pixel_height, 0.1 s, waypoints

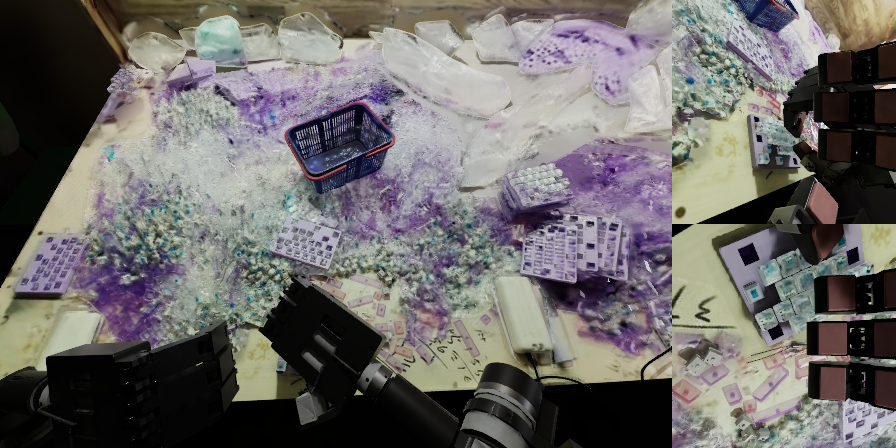R -35 570 95, -71 68 -17, -7 18 98, 20, tips -21 93 160, -31 109 139, -40 132 118, -40 151 93. L -158 468 18, 74 42 -52, -66 35 -66, 31, tips -19 -100 155, -32 -131 149, -39 -149 123, -38 -168 97. Camera 619, 1 85 53, 100 -2 0

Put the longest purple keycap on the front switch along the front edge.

R315341051500500500514t500500500i499513512m501513511r502512510 L218387150500500500499t498501501i500500500m500501500r500500500
